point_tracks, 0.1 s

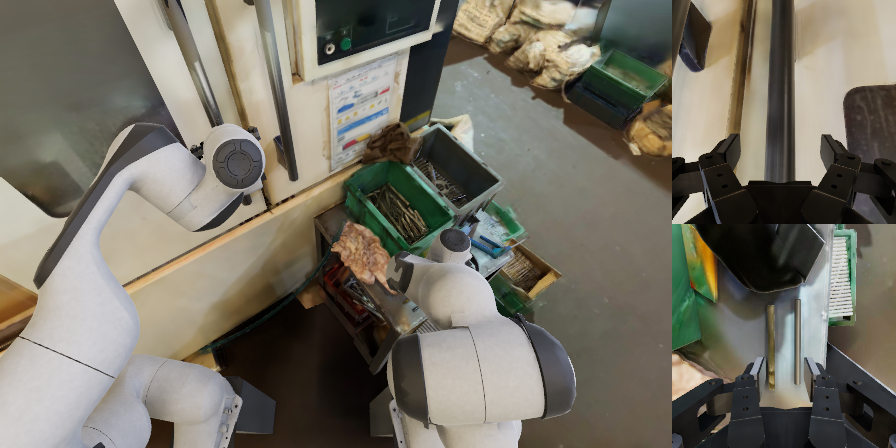R 292 192 1089, 5 48 88, 56 71 -42, 34. L -249 -186 771, -35 -32 88, -90 37 -22, 68. Camera 1138, 1 -53 -85
0: (437.1, 271.8, 0.984)
1: (423.7, 278.8, 1.100)
2: (435.3, 292.4, 1.077)
10: (227.6, 146.3, 0.665)
11: (204.1, 146.2, 0.761)
12: (242.7, 133.5, 0.780)

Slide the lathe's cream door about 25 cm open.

0: (437.0, 271.8, 0.984)
1: (423.6, 278.8, 1.100)
2: (435.2, 292.4, 1.077)
10: (225.3, 142.6, 0.675)
11: (202.2, 141.4, 0.770)
12: (240.9, 130.2, 0.790)
